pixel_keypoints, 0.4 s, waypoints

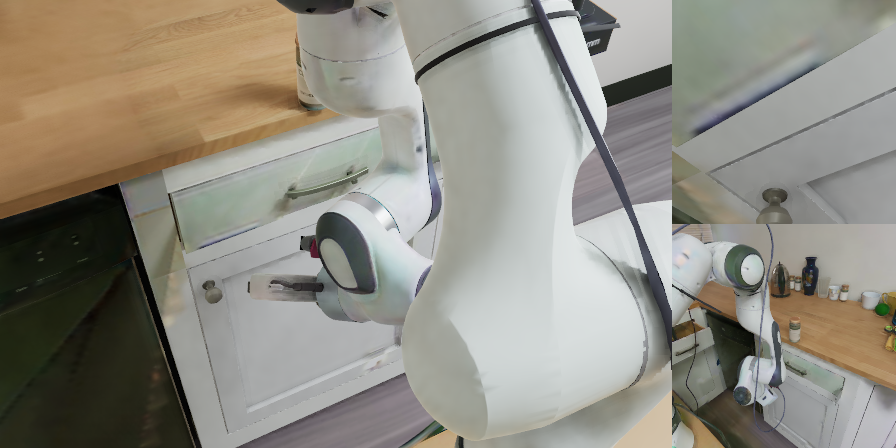R -103 99 1083, -66 5 75, 75 9 65, 52. Camera 595, 0 -68 -73

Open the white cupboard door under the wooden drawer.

R449631498381627493421632497
